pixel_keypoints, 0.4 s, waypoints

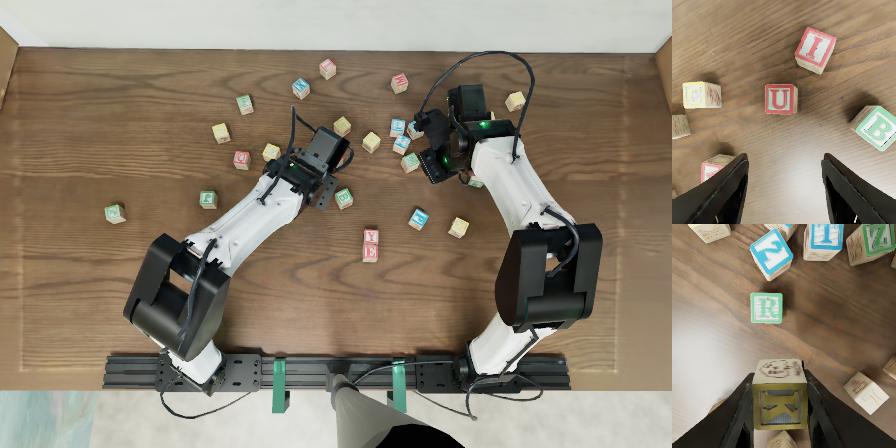R 201 -124 894, -13 3 99, 88 -46 13, 30. L -56 -88 883, -4 -15 99, 89 45 10, 49. Camera 909, 1 -30 -95

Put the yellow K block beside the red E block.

R611406473578427476592411475 L454410514473432513445397513
